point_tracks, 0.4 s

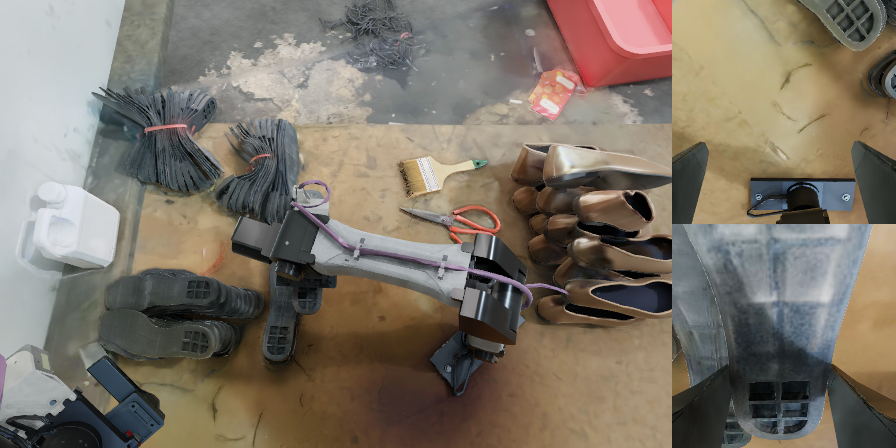R -53 105 730, 1 14 99, 100 5 -1, 57. L -271 250 468, -29 -3 96, 76 -62 21, 87. Camera 821, 0 -33 -95
0: (302.8, 278.7, 0.611)
1: (288.9, 277.3, 0.730)
2: (328.4, 279.2, 0.729)
10: (84.8, 494.2, 0.353)
11: (155.3, 394.2, 0.479)
12: (79.7, 457.0, 0.457)

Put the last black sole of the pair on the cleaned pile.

0: (279.9, 304.8, 0.592)
1: (280.1, 303.2, 0.710)
2: (299.0, 304.7, 0.710)
10: (84.7, 494.2, 0.353)
11: (155.3, 394.2, 0.479)
12: (79.6, 456.9, 0.457)
